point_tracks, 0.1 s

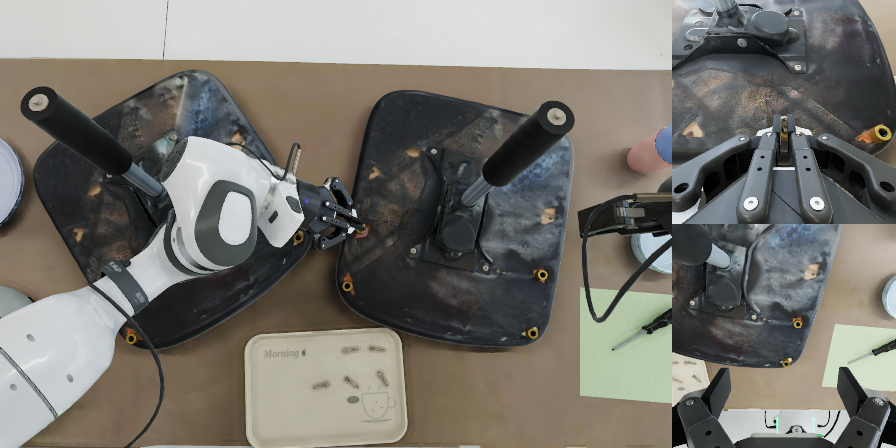R 353 8 540, 0 20 98, 100 -1 0, 88. L 38 1 783, 74 25 62, -21 97 -15, 9. Camera 874, 1 -15 -99
0: (695.2, 207.6, 0.422)
1: (574.3, 230.7, 0.540)
2: (660.0, 229.8, 0.540)
10: (305.2, 206.0, 0.709)
11: (355.5, 232.1, 0.781)
12: (358.7, 216.6, 0.785)

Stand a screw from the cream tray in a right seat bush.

10: (305.7, 206.5, 0.715)
11: (356.2, 230.1, 0.788)
12: (358.4, 219.4, 0.791)
